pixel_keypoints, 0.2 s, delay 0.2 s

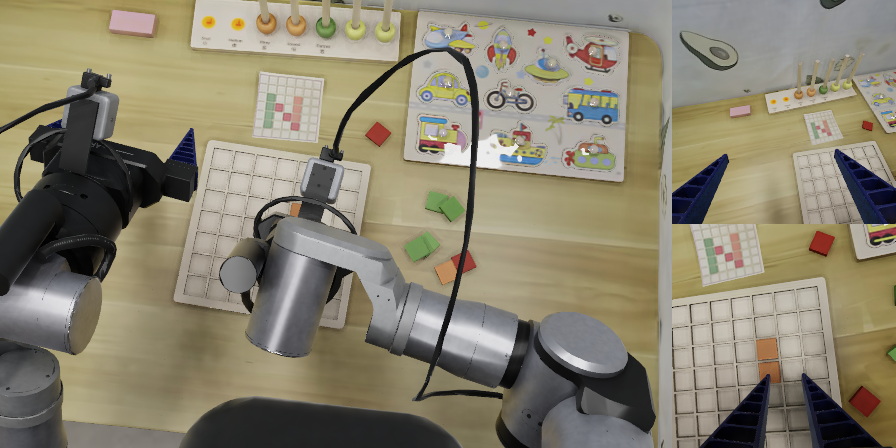R -30 12 1111, 3 -22 97, 97 26 3, 34. L -207 -108 944, 22 -65 73, 96 26 -6, 103. Camera 1126, 0 -24 -97

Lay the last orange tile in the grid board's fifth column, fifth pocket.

R519564490522519493553555487
